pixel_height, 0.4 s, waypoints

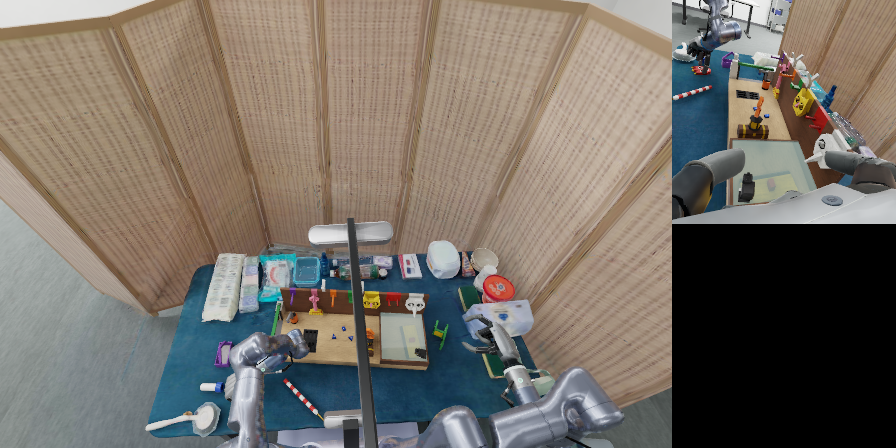R 381 955 435, -89 27 37, 30 -29 91, 62, tips -15 88 131, -23 143 135, -28 81 85, -45 82 78, -63 85 73. L -349 1228 352, 2 100 5, -96 4 -26, 77, tips -1 77 137, 12 146 149, 16 84 79, 34 90 74, 51 88 66. Camera 1252, -2 73 69, 100 2 0

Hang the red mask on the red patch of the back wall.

R467332298500500500506t500501500i500499500 L246391017500500500508t500501499i500500500
